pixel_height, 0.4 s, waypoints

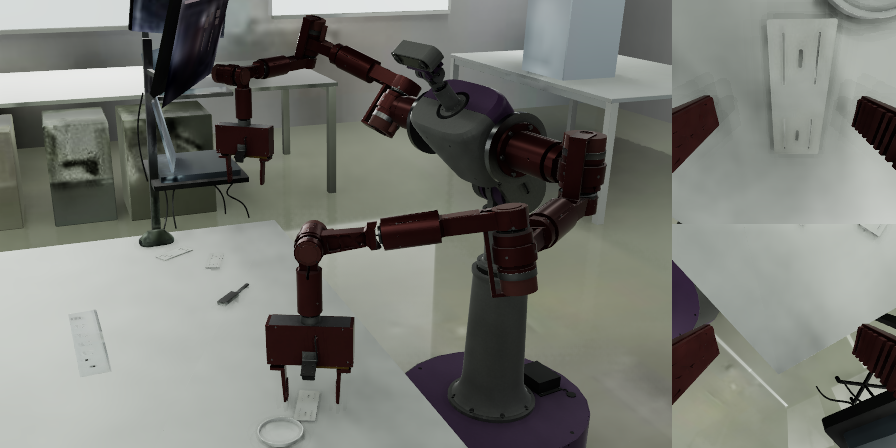R -262 657 2185, -1 100 -1, -96 0 27, 92. L -46 821 1297, 1 100 2, -100 1 8, 92. Base. Camera 848, 0 34 94, 100 0 0

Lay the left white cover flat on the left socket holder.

R246179191500500500500 L309397025498498501500 B500500500
